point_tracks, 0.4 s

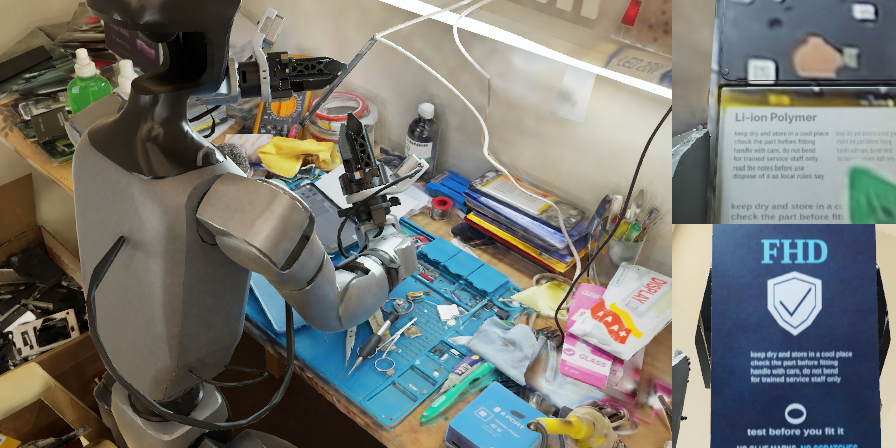R 17 -135 1060, -27 -96 -1, -12 3 99, 80. L -1 -206 1055, 99 -11 13, 13 -1 -99, 70. Camera 752, 0 -78 -63
0: (372.2, 210.0, 1.061)
1: (353.5, 120.0, 1.011)
2: (343.5, 131.3, 1.110)
10: (247.2, 79.9, 1.039)
11: (339.7, 66.0, 1.010)
12: (331.0, 79.2, 1.099)

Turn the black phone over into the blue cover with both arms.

0: (369.6, 206.1, 1.059)
1: (349.6, 116.5, 1.007)
2: (339.5, 127.2, 1.106)
10: (246.7, 78.8, 1.039)
11: (337.0, 67.6, 1.030)
12: (332.4, 74.9, 1.079)
